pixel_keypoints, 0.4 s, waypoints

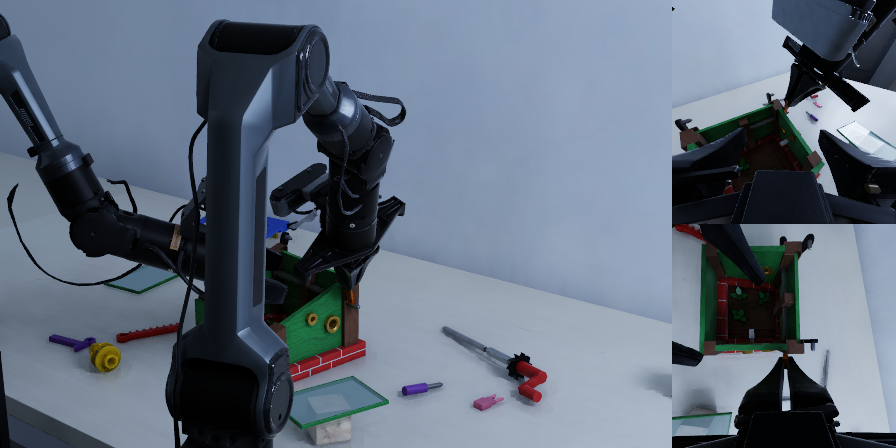R 14 64 1294, -3 69 73, 72 -49 49, 6. L -78 62 1300, 94 28 21, 12 32 -94, 99. Camera 577, 0 -95 -31

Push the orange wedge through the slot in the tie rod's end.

R521488501509594503520581501 L342536500440605498434550501
